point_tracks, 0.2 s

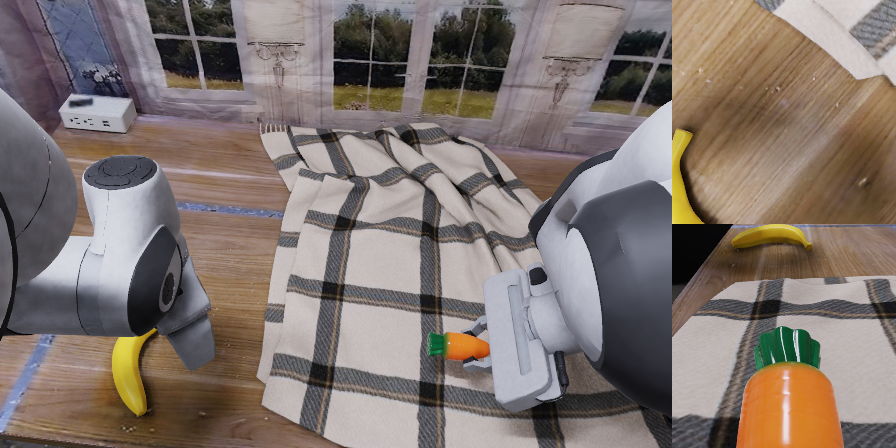R 194 181 819, -77 39 50, 9 -72 69, 32. L -220 140 769, -3 68 73, 60 59 -53, 66. Camera 794, 3 -68 -73
0: (551.1, 324.8, 0.759)
1: (472.1, 365.6, 0.801)
2: (469.3, 334.1, 0.836)
10: (154.7, 272.1, 0.681)
11: (187.6, 350.1, 0.746)
12: (159.1, 305.9, 0.792)

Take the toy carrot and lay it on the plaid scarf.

0: (547.6, 338.0, 0.784)
1: (470.6, 371.6, 0.832)
2: (468.8, 350.5, 0.856)
10: (124.8, 286.0, 0.677)
11: (169.3, 356.0, 0.749)
12: (124.1, 323.9, 0.780)
